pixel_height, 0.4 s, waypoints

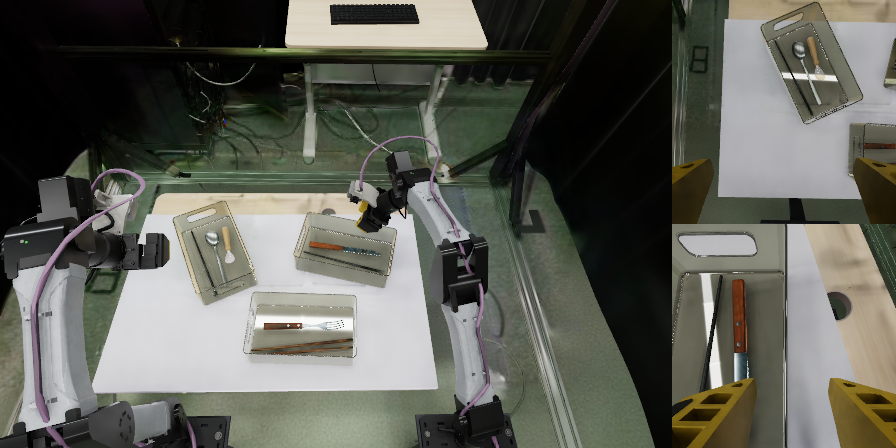R 92 862 627, -60 79 14, 22 -1 98, 47. L -367 640 375, -1 88 48, 100 -2 5, 94. Camera 959, 2 82 57, 100 -3 0

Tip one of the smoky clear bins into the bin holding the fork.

R355222068498501499499
